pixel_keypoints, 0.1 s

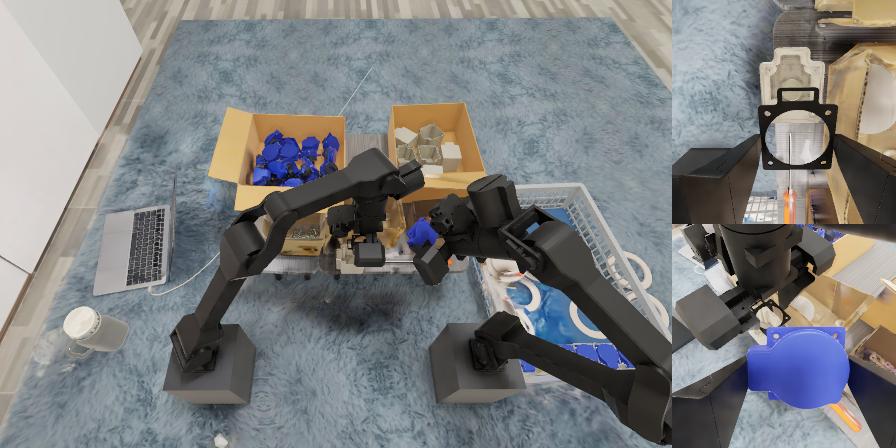R 171 26 708, -53 -1 84, 66 -63 41, 59. L 65 42 829, -3 55 84, 0 -84 55, 50. Camera 822, 0 -55 -84

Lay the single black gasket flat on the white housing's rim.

R640524500578537503597504497 L530486506525513503526549508
